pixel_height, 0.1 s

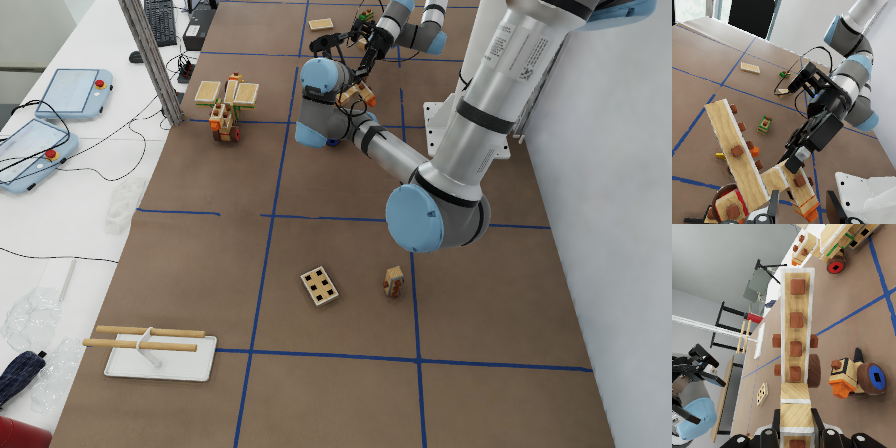R 63 820 1109, -48 38 -79, -5 88 46, 32. L 40 740 1017, 27 57 77, 92 -38 -4, 45. Camera 1007, 0 82 58, 100 0 0

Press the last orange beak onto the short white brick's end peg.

R361083171508457531468 L351078268501501501501
